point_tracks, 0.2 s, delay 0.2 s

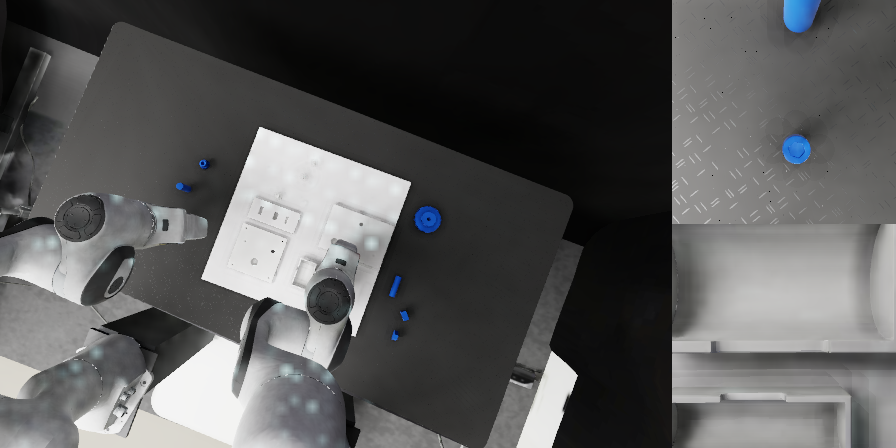R -11 135 880, 0 5 100, 36 -93 5, 77. L -363 10 829, 1 7 100, 100 2 -1, 60. Camera 910, 0 -5 -100
0: (330.4, 289.1, 0.760)
1: (323.6, 302.6, 0.877)
2: (338.7, 263.0, 0.882)
10: (139.1, 225.3, 0.710)
11: (186.6, 229.1, 0.829)
12: (149.5, 228.5, 0.830)

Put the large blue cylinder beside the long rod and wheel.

0: (330.4, 290.0, 0.757)
1: (323.5, 303.6, 0.875)
2: (338.9, 263.3, 0.879)
10: (129.2, 237.8, 0.696)
11: (178.0, 243.2, 0.815)
12: (141.9, 234.0, 0.817)
